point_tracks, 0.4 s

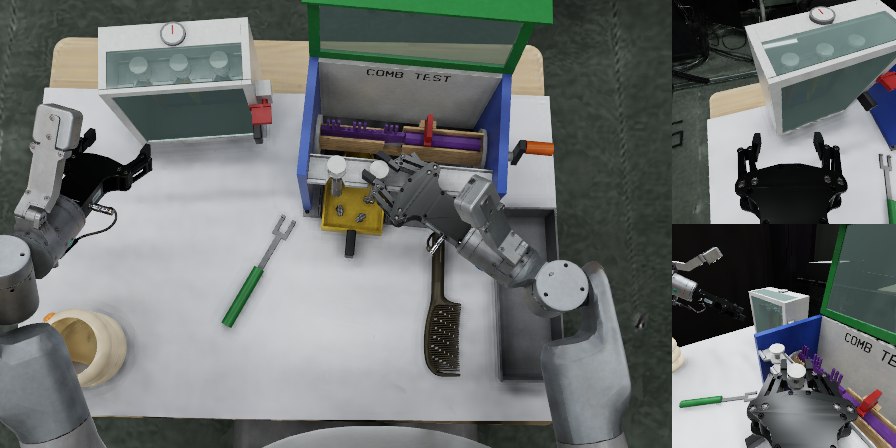R 55 -67 864, -79 -58 19, 61 -78 17, 23. L -289 -101 907, 22 -64 74, 96 27 -5, 69. Camera 1036, 0 -22 -98
0: (459.1, 225.7, 0.841)
1: (369.6, 183.6, 0.860)
2: (390.2, 157.2, 0.868)
10: (70.3, 203.2, 0.818)
11: (148.3, 156.1, 0.905)
12: (84.1, 138.2, 0.909)

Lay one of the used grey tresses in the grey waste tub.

0: (461.3, 250.8, 0.826)
1: (372.5, 204.3, 0.847)
2: (389.3, 182.8, 0.852)
